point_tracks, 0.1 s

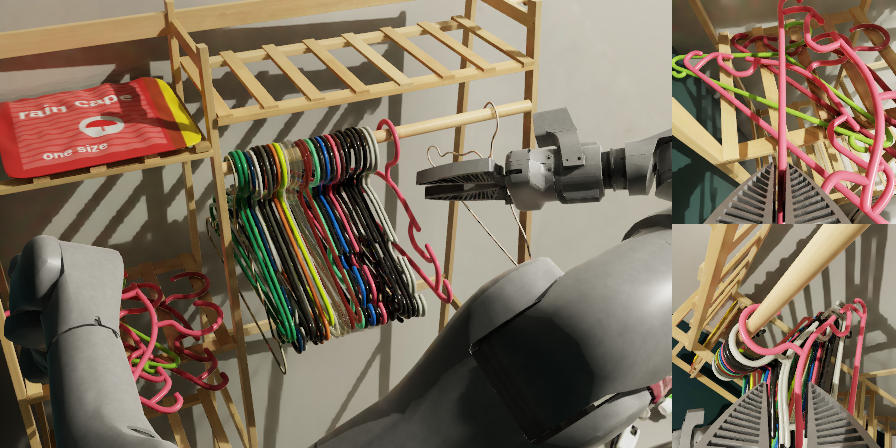R 137 -56 1206, -93 7 36, 36 40 85, 37. L -345 207 1122, -17 41 90, 98 -2 20, 8. Camera 824, 0 -84 -54
0: (514.7, 177.5, 1.163)
1: (425.7, 176.1, 1.182)
2: (435.9, 193.3, 1.230)
10: (68.8, 354.5, 1.014)
11: (89.8, 378.0, 1.124)
12: (68.0, 379.1, 1.119)

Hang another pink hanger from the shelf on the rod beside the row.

0: (536.0, 180.7, 1.128)
1: (444.0, 174.8, 1.145)
2: (452.7, 194.3, 1.194)
10: (79.6, 360.4, 0.980)
11: (97.3, 381.1, 1.091)
12: (81.4, 383.7, 1.086)
